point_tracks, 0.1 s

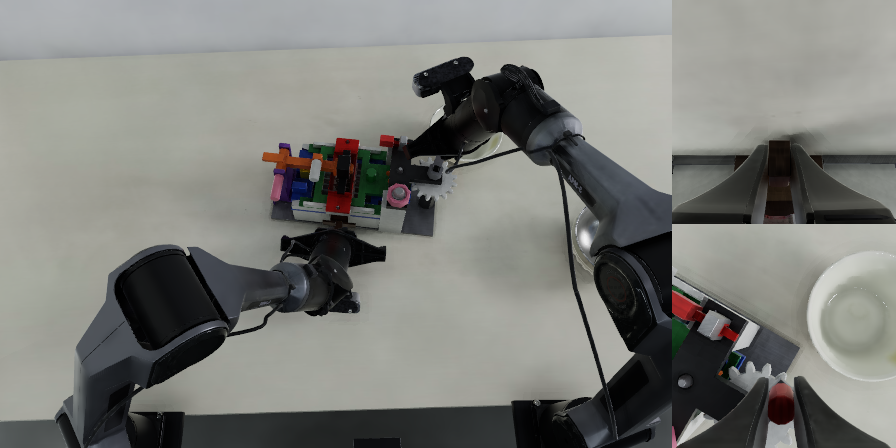R 165 -123 792, -11 8 99, 92 -36 13, 14. L 2 20 878, 9 -29 95, -99 -11 7, 12. Camera 830, -2 -40 -92
0: (473.7, 122.2, 0.673)
1: (434.2, 147.2, 0.789)
2: (454.1, 139.7, 0.794)
10: (329.8, 260.9, 0.764)
11: (328.0, 234.8, 0.879)
12: (346.7, 236.8, 0.877)

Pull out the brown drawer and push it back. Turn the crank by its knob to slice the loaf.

0: (489.9, 134.6, 0.667)
1: (452.1, 156.6, 0.784)
2: (463.9, 152.1, 0.787)
10: (329.8, 260.9, 0.764)
11: (331.5, 235.2, 0.879)
12: (343.2, 236.5, 0.877)
